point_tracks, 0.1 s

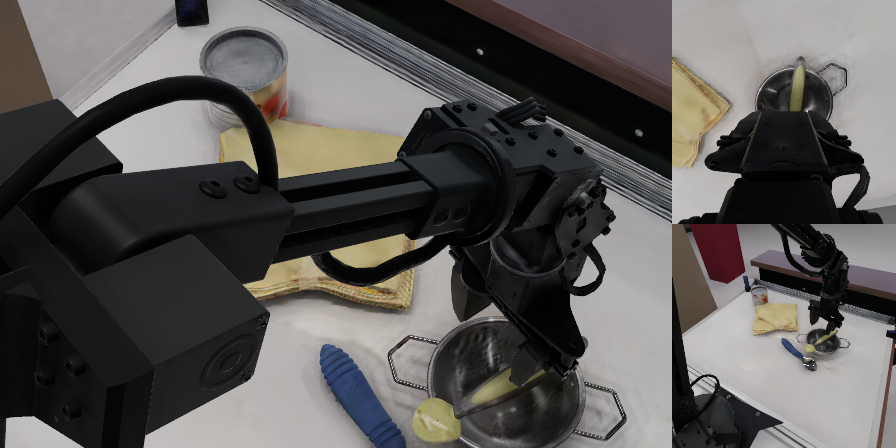R 99 63 616, 1 55 83, 57 68 -45, 45. Camera 621, 0 -58 -82
0: (534.7, 218.6, 0.516)
1: (469.0, 292.4, 0.630)
2: (539.6, 372.3, 0.601)

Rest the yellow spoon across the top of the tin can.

0: (548.3, 232.5, 0.519)
1: (481.9, 306.5, 0.633)
2: (549.4, 387.3, 0.602)
